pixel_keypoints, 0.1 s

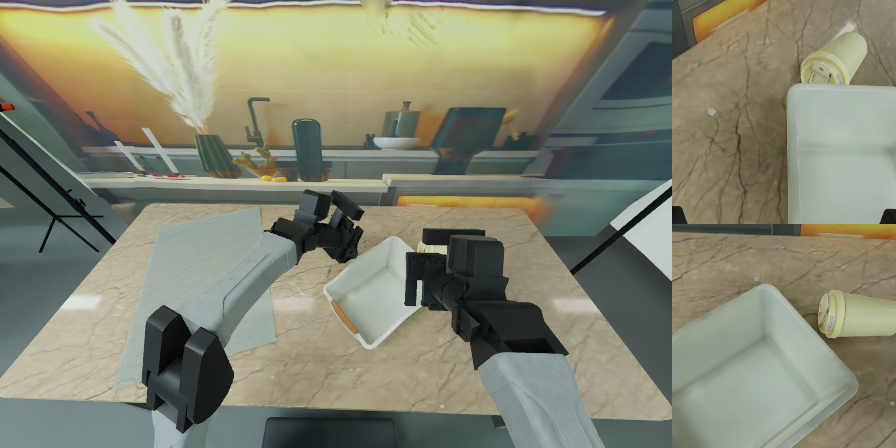R 193 141 523, 3 -8 100, 100 1 -3, 74. L 38 76 674, 69 10 72, 57 55 -62, 35. Camera 700, -1 -70 -72

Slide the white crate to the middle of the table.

R615638500 L490545528526554528516538519
